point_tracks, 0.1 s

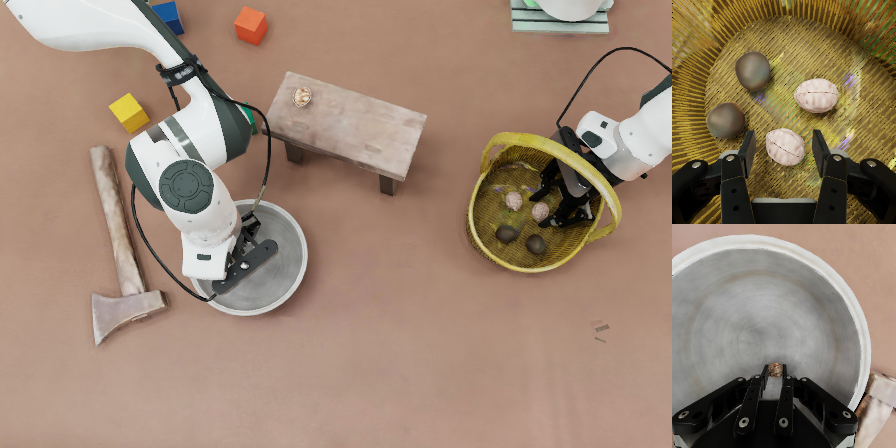R -192 54 1042, 0 30 96, -77 60 -19, 26. L 391 -25 1063, -43 47 77, -14 -88 46, 55. Camera 1033, -1 -31 -95
0: (221.7, 235.2, 0.927)
1: (243.9, 245.4, 1.046)
2: (224.1, 260.4, 1.037)
10: (589.2, 177.4, 0.971)
11: (534.3, 194.4, 1.080)
12: (546.3, 228.3, 1.045)

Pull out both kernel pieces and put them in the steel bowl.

0: (222.6, 238.6, 0.930)
1: (239.8, 253.8, 1.046)
2: (231.2, 260.3, 1.042)
10: (591.0, 176.1, 0.969)
11: (536.4, 193.5, 1.079)
12: (548.3, 227.2, 1.044)
